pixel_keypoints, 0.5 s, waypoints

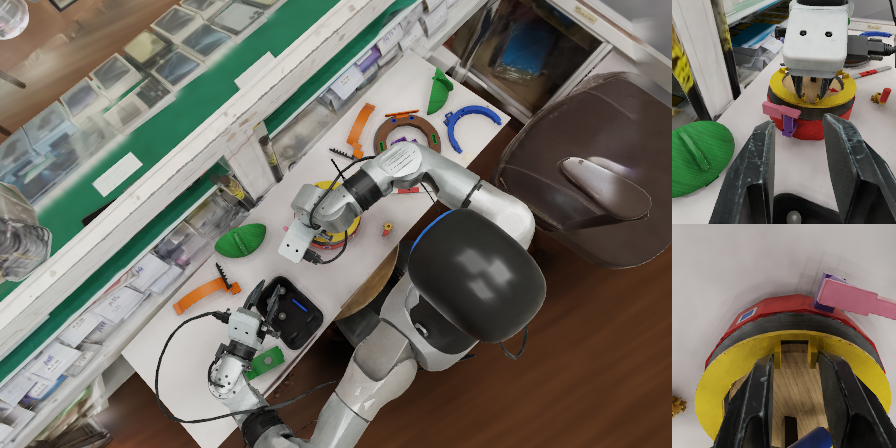R -45 14 860, -2 29 96, -86 -50 13, 23. L -124 118 755, 34 -85 39, 94 34 -9, 24. Camera 919, 0 -24 -97

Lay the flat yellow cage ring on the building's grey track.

R474491508481517510473511506 L406689500444600500425590500
